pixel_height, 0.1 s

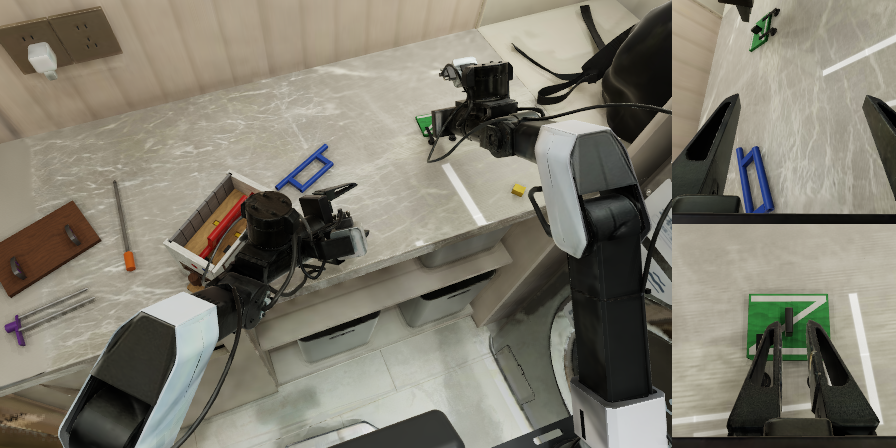R 212 625 629, -19 61 77, 97 0 24, 17. L 30 587 381, 72 28 64, 27 74 -62, 79. Camera 675, 0 85 52, 100 0 0

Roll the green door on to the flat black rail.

R444115050500500500501 L353208091501498500499
